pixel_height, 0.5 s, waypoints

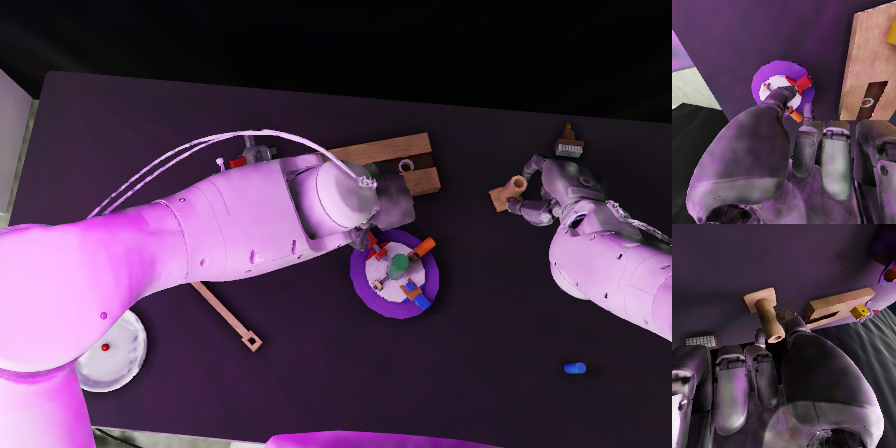R 297 896 294, -29 94 19, -54 1 -84, 31, tips -48 -75 199, -44 -115 199, -24 -78 97, -4 -79 90, 16 -86 80. L 57 840 210, -15 99 -7, 75 16 64, 25, tips -43 83 194, -42 115 194, -24 82 99, -5 83 92, 16 87 82. Camera 953, 0 97 26, 100 0 0

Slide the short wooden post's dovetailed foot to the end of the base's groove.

R514192039500492500509t499503501i499496501 L374233113502500500502t500501500i500500500m500500500r500500500
